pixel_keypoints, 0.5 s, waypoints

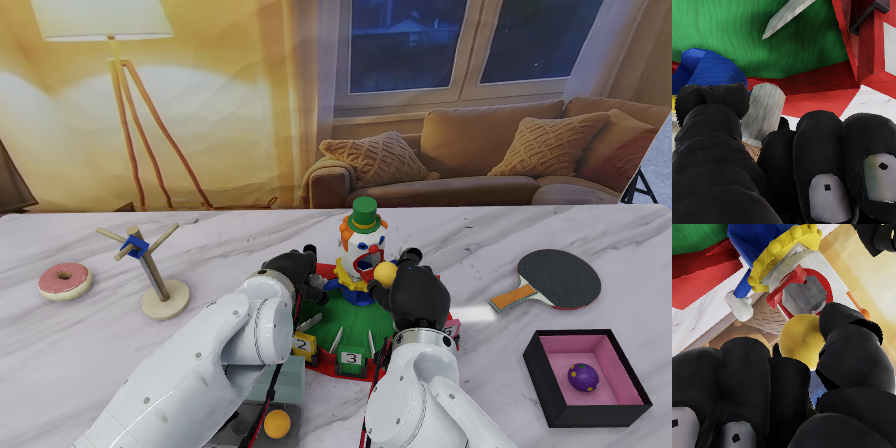R 83 85 667, -52 -11 85, -79 43 -43, 36, tips -60 -106 192, -48 -153 203, -50 -116 104, -25 -109 113, -14 -106 107. L -38 107 763, 58 35 73, -44 -62 65, 28, tips -21 118 209, -8 144 207, -23 116 122, -2 109 119, 11 106 111. Camera 695, -1 -72 -69

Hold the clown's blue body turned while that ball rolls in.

R602602536558564527537584534t499501500 L432562500474576500484605499
